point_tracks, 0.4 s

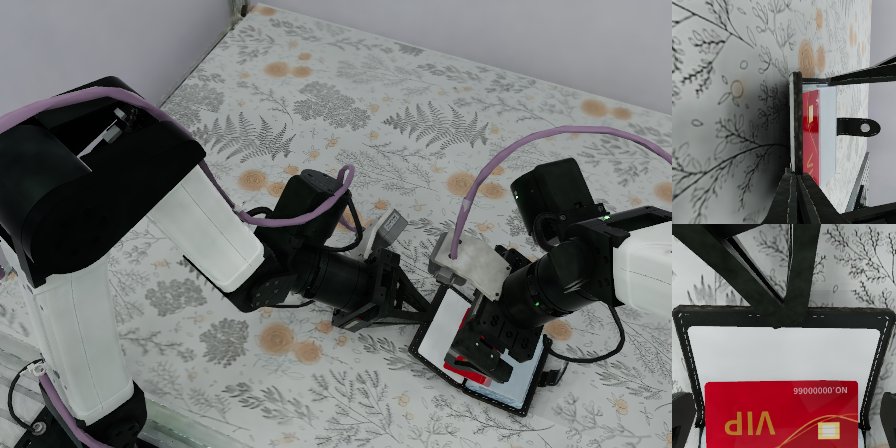R 147 112 750, -40 39 83, 44 -71 55, 91. L 99 100 770, 89 35 30, 42 -38 -82, 2. Camera 703, 0 -62 -78
0: (540.7, 292.0, 0.650)
1: (452.3, 367.5, 0.719)
2: (485.8, 288.0, 0.780)
10: (329.2, 277.6, 0.734)
11: (429.2, 309.7, 0.761)
12: (418.7, 315.1, 0.779)

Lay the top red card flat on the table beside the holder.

0: (544.6, 294.5, 0.648)
1: (456.5, 371.5, 0.716)
2: (491.3, 291.9, 0.778)
10: (329.1, 277.6, 0.735)
11: (428.5, 310.0, 0.762)
12: (419.2, 314.8, 0.778)
